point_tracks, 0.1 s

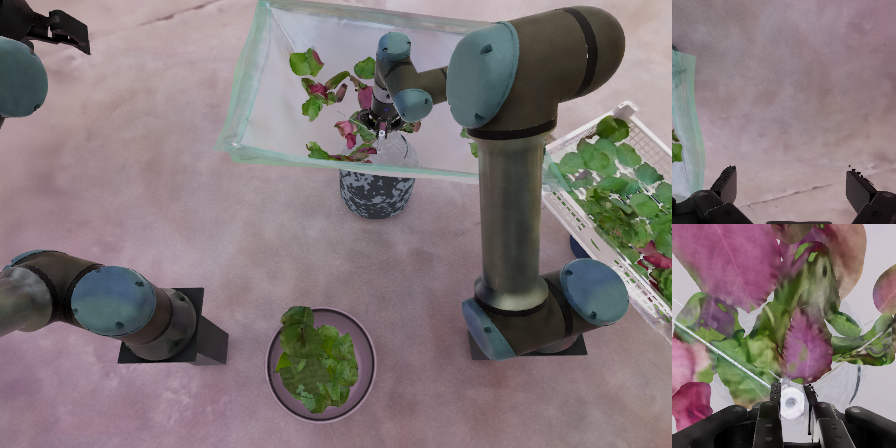R 132 -260 1191, 2 42 91, 100 6 -5, 20. L -459 -292 688, -1 -5 100, -100 5 -1, 88. Camera 1299, -1 -42 -91
0: (385.8, 105.4, 1.082)
1: (374.9, 133.3, 1.192)
2: (388.8, 134.1, 1.190)
10: (3.1, 15.7, 0.568)
11: (27.6, 50.0, 0.687)
12: (92.6, 47.2, 0.689)

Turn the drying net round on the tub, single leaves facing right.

0: (385.8, 105.5, 1.082)
1: (377.6, 133.5, 1.191)
2: (386.1, 133.9, 1.190)
10: (3.0, 15.6, 0.568)
11: (27.5, 50.0, 0.687)
12: (92.6, 47.1, 0.689)
